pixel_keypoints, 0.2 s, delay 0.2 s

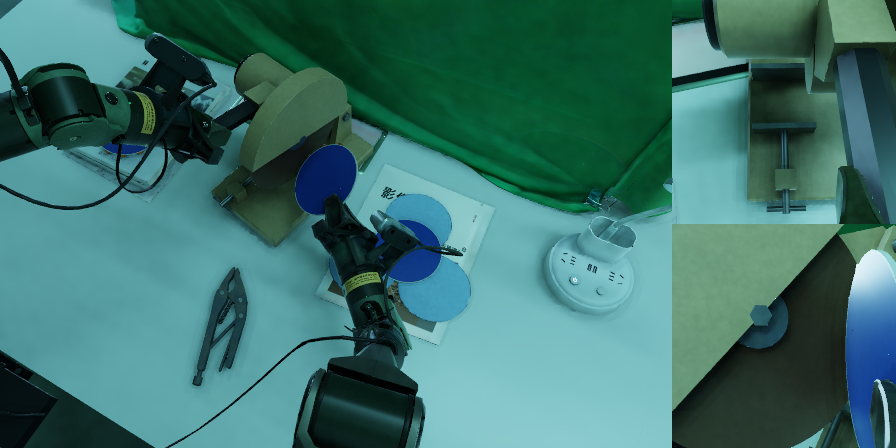R -1 -29 812, -28 -80 53, 56 31 77, 3. L -162 -123 707, 42 -6 91, 76 58 -31, 24. Camera 829, 1 -47 -88

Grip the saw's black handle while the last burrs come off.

R539561494492473497502472490 L312345505385367510374354499
